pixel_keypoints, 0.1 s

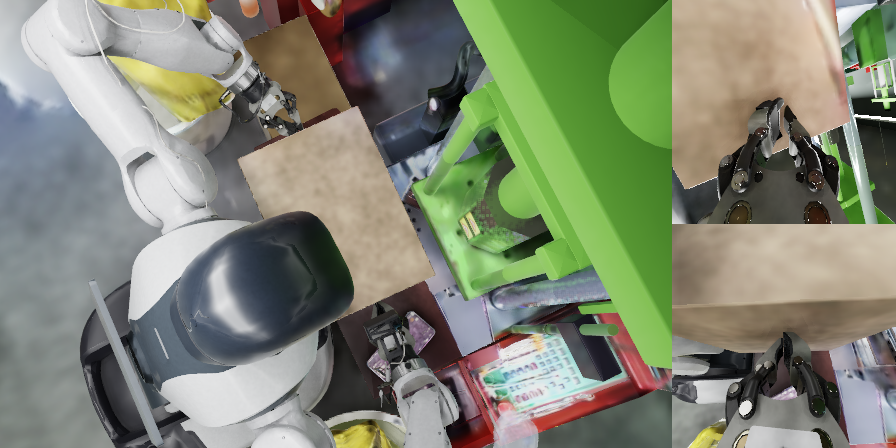R 86 173 1397, -37 -75 56, 91 -40 6, 0. L -78 -201 1411, 66 59 47, 73 -65 -20, 0. Camera 1691, 0 -15 -99

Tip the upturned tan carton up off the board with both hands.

R562688499533618497542612497 L423300491466354489459364489
